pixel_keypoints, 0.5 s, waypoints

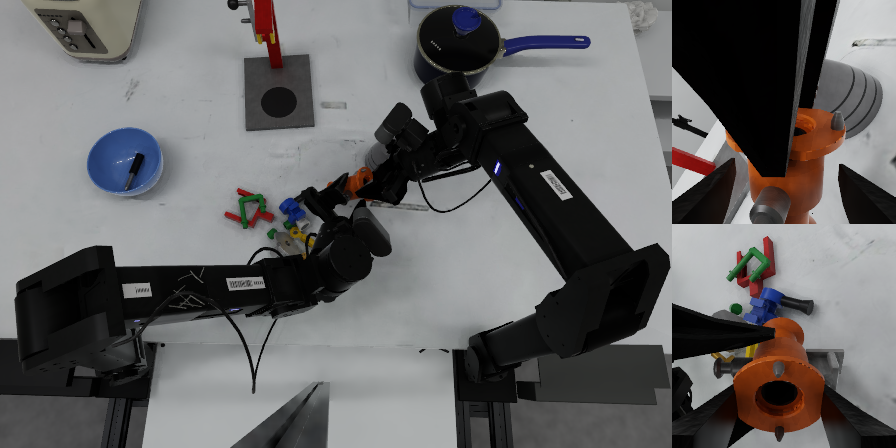R 53 -64 713, -71 30 64, 41 -56 72, 50. L 26 -52 722, 28 -76 58, 54 63 56, 57. Camera 769, 1 -31 -95

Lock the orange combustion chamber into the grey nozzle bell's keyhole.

R594398500530448521536436479 L497533508527468505505425509
